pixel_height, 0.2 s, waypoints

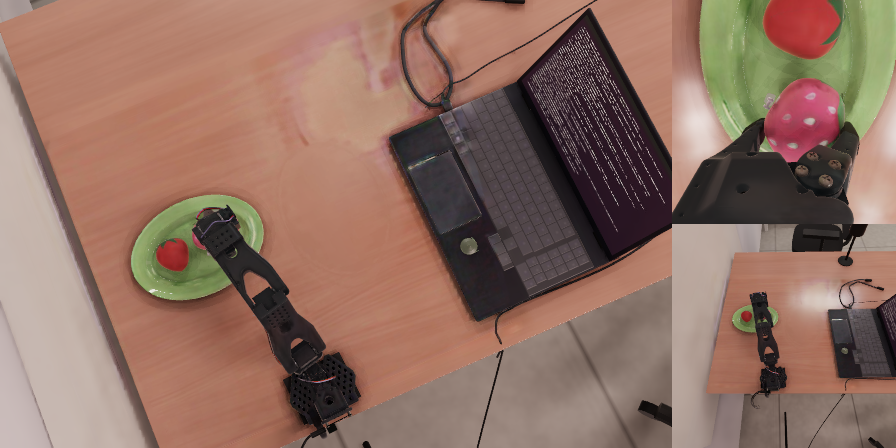R -184 1542 306, -2 100 1, -41 -2 91, 56. Camera 1587, 0 98 21, 100 0 0

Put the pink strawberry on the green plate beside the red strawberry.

R222243029498500499465
